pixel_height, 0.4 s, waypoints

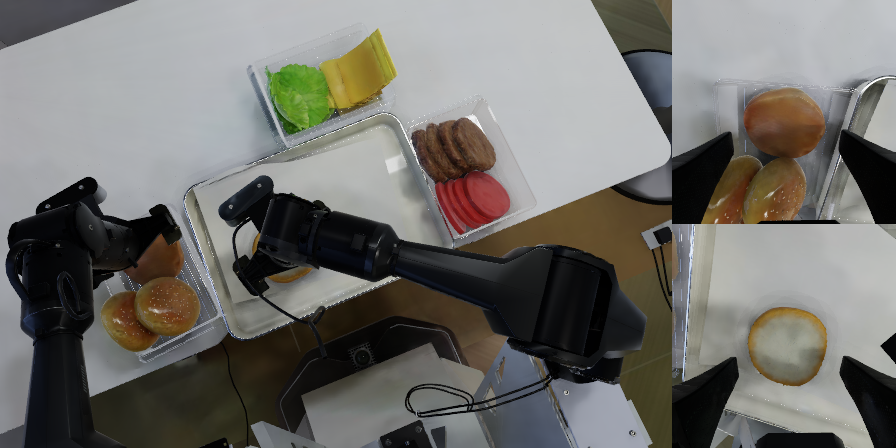R -77 696 85, -14 99 4, 78 8 63, 100. L -286 684 84, -4 100 6, 85 0 53, 100. Camera 756, 0 98 17, 100 0 0

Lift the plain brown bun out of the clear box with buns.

R282251026498509498500 L149253029496506502500
